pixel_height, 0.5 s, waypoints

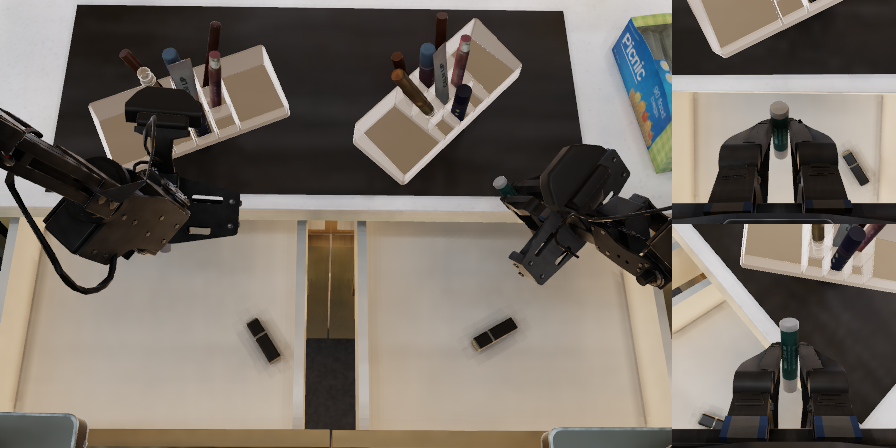R 211 742 351, -45 66 60, 63 -24 73, 13. L -174 743 330, -16 88 46, 99 17 1, 13. Camera 810, 2 92 39, 100 -2 0

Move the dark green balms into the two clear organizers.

R479124095530495536487 L167137098553468483487
